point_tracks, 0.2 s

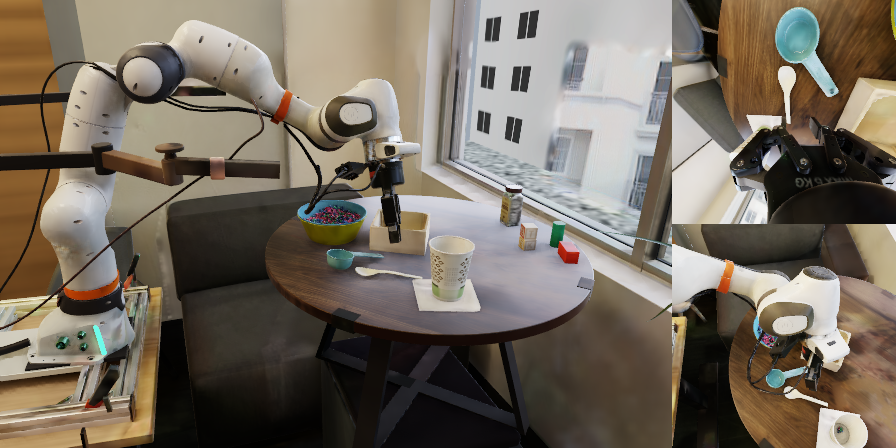R 130 31 1183, 13 99 0, 20 -3 98, 43. Camera 548, 0 -93 -38
0: (388.1, 183.6, 1.182)
1: (394.1, 238.7, 1.152)
2: (396.7, 237.2, 1.214)

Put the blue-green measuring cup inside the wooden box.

0: (379.0, 179.8, 1.188)
1: (383.9, 235.4, 1.167)
2: (377.1, 232.6, 1.230)
